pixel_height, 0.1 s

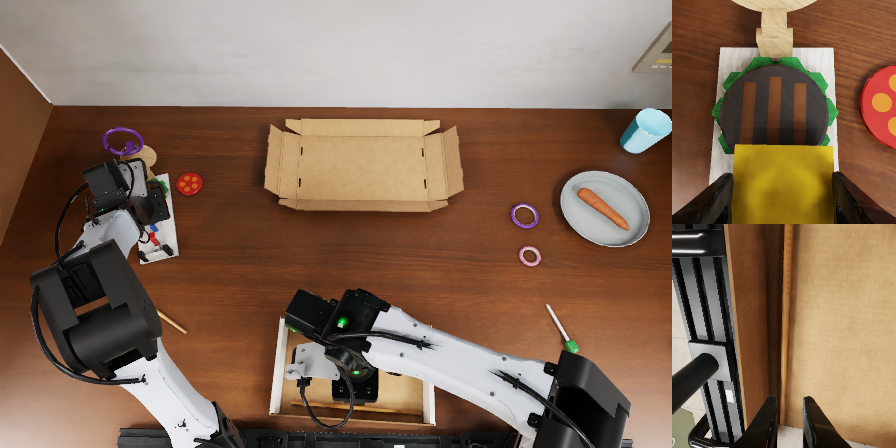R 20 756 60, -1 97 -25, 5 25 97, 14. L -410 824 433, -17 80 58, 96 0 28, 48. Camera 868, -1 91 42, 100 1 0

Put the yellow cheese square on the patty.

R354385112500500500499 L146197059506503501494
